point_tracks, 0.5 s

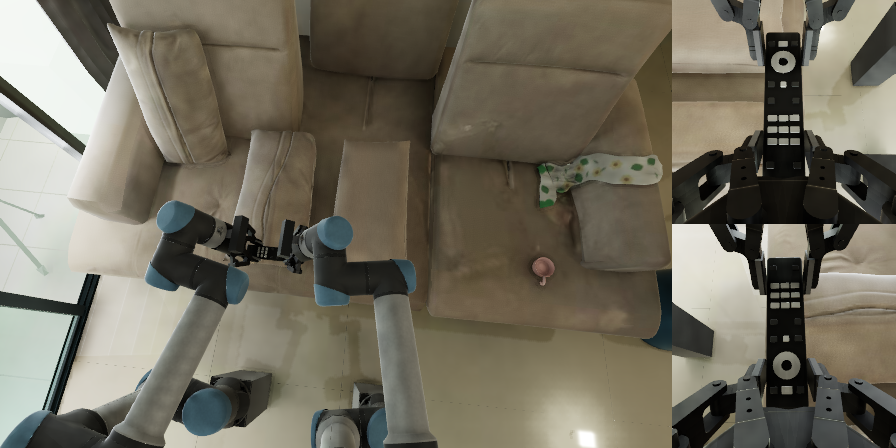R -132 86 1041, -47 24 85, 10 -94 32, 36. L -230 77 1045, 46 33 82, -10 94 -32, 36. Camera 1300, 0 -33 -95
0: (306.5, 246.2, 0.938)
1: (288.4, 263.6, 1.032)
2: (291.2, 244.5, 1.050)
10: (226.1, 238.3, 0.946)
11: (254.2, 260.3, 1.036)
12: (257.5, 241.3, 1.054)

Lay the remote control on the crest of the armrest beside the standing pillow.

0: (306.3, 245.9, 0.939)
1: (287.0, 271.6, 1.024)
2: (292.3, 236.4, 1.057)
10: (226.1, 238.3, 0.946)
11: (255.3, 254.1, 1.042)
12: (256.5, 247.3, 1.048)
